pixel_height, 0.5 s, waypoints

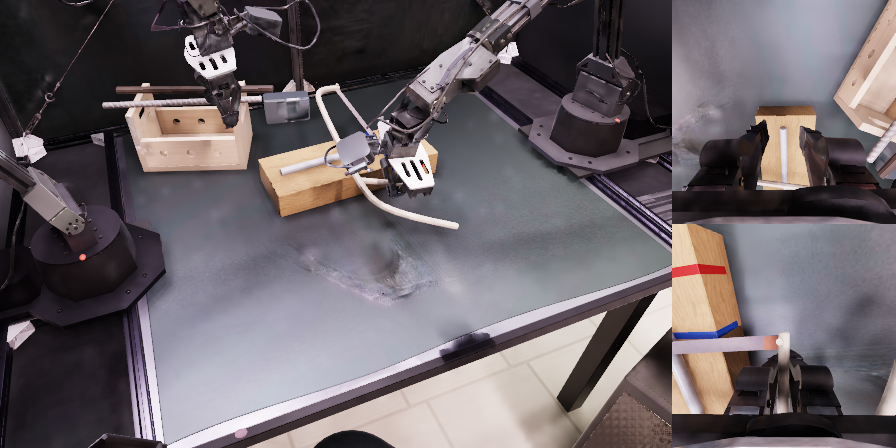R 95 557 677, -15 97 18, 29 22 -93, 1. L -175 406 690, 13 99 5, -39 0 92, 29. Camera 596, -1 68 73, 100 1 0

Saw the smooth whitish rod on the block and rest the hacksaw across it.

R395197027519507475499 L229113193500500499501
